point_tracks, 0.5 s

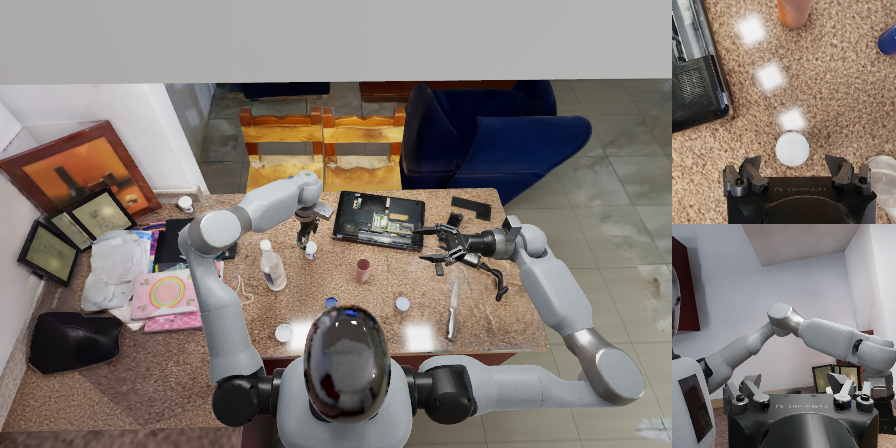R 208 51 973, -99 0 -12, -8 -74 67, 79. L -93 63 1364, 0 55 84, -41 76 -50, 78. Camera 1272, 0 -55 -84
0: (463.2, 243.9, 0.987)
1: (422.6, 259.7, 0.940)
2: (413.9, 229.5, 1.006)
10: (307.6, 223.1, 1.264)
11: (303.6, 252.6, 1.340)
12: (315.9, 231.0, 1.389)

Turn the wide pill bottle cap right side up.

0: (463.3, 243.9, 0.986)
1: (422.8, 259.9, 0.939)
2: (414.0, 229.6, 1.005)
10: (309.1, 228.0, 1.255)
11: (303.9, 257.1, 1.332)
12: (317.7, 235.4, 1.380)
